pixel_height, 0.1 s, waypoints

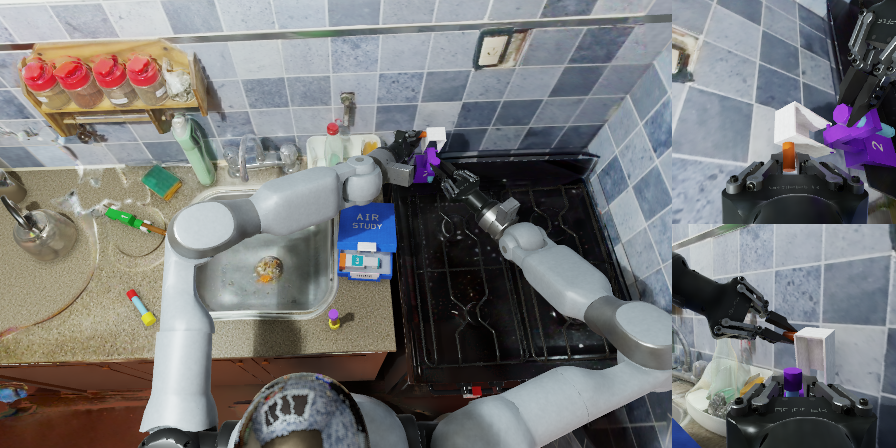R 238 975 640, -60 4 80, 80 0 60, 22. L 196 936 701, 57 42 71, 2 85 -52, 16. Camera 1143, -2 90 43, 100 2 0

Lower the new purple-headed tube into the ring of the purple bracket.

R435166160499500500478 L420135207499500500484
